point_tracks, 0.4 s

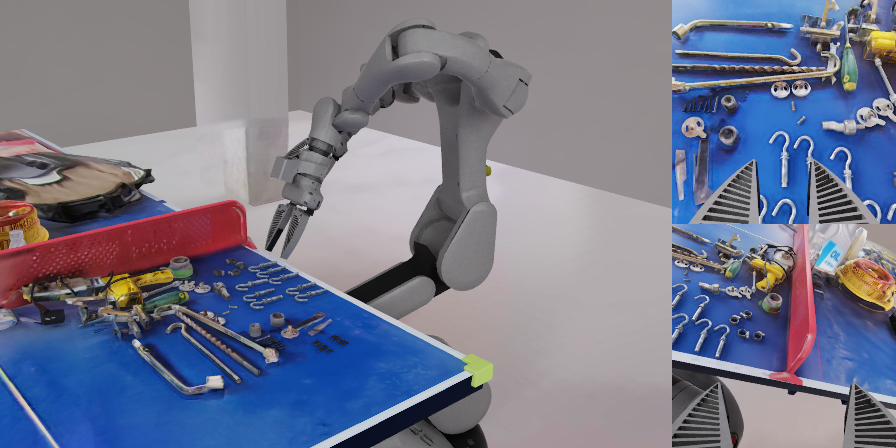R -110 -133 2110, -69 72 -5, -62 -56 54, 119. L -135 57 1777, -38 92 -1, -65 -26 72, 50. Camera 795, 0 -94 -34
0: (326.3, 144.6, 2.116)
1: (311.4, 189.1, 2.072)
2: (281.4, 162.5, 2.148)
10: (297.8, 201.0, 1.778)
11: (269.2, 244.5, 1.802)
12: (287.2, 253.1, 1.752)

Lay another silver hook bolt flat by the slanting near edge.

done
